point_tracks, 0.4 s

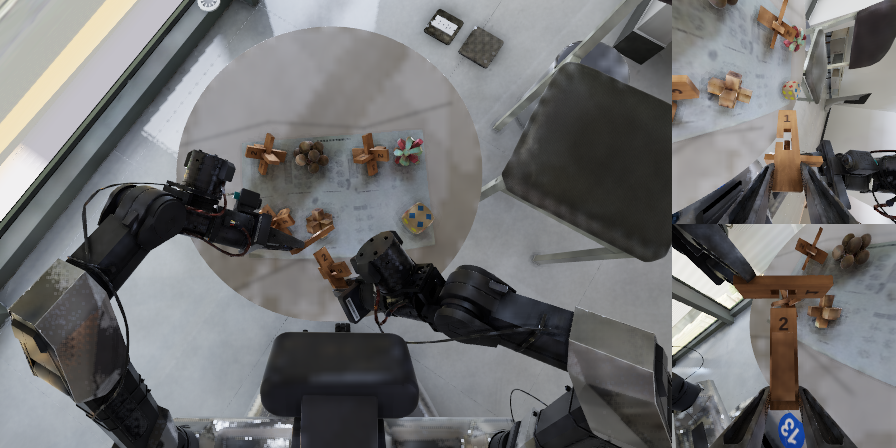R 14 114 585, -54 8 84, 72 -47 51, 25. L -72 38 563, 85 28 45, 51 -21 -83, 25. Camera 1161, -2 -15 -99
0: (389.2, 294.5, 0.485)
1: (334.6, 294.9, 0.574)
2: (352.3, 280.7, 0.597)
10: (224.3, 226.4, 0.509)
11: (299.5, 243.8, 0.545)
12: (289.0, 247.8, 0.582)

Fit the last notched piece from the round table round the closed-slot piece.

0: (389.2, 294.5, 0.485)
1: (339.7, 290.8, 0.580)
2: (347.6, 284.4, 0.590)
10: (227.2, 232.1, 0.513)
11: (299.3, 249.5, 0.556)
12: (294.7, 251.4, 0.573)
